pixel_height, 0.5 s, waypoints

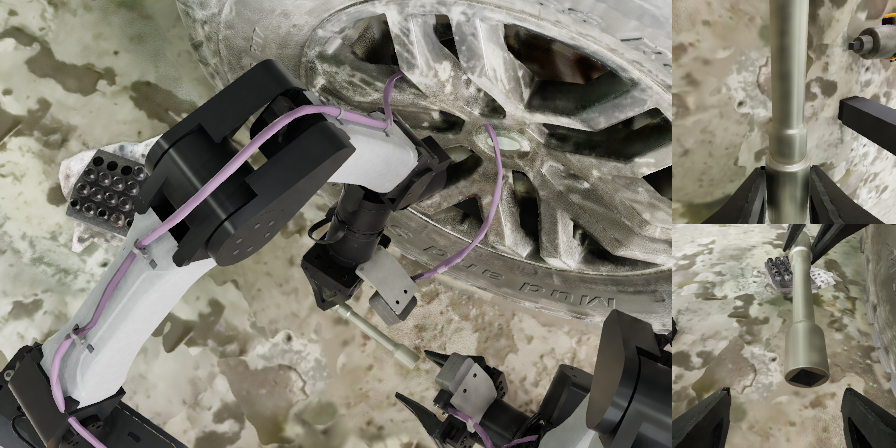R 101 916 151, -76 33 55, 58 -1 81, 56. L -8 892 249, -25 90 -37, -51 -45 -74, 21. Camera 1138, 0 93 36, 100 0 0

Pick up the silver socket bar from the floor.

R420379221500500500499 L338310237497498504479
